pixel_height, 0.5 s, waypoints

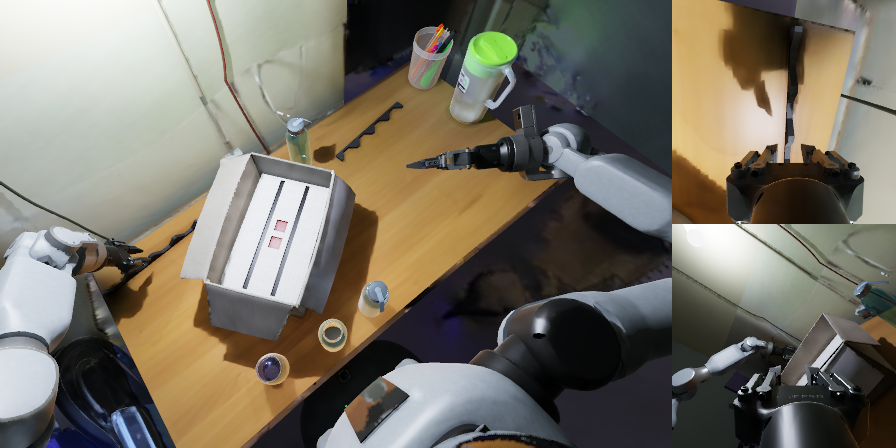R 160 622 397, -99 16 -3, 12 85 52, 32. L -519 899 287, 7 95 31, -71 -17 68, 31. Camera 963, 0 92 39, 100 0 0

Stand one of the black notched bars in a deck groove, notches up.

R413165342500500500500 L152257023500500500501
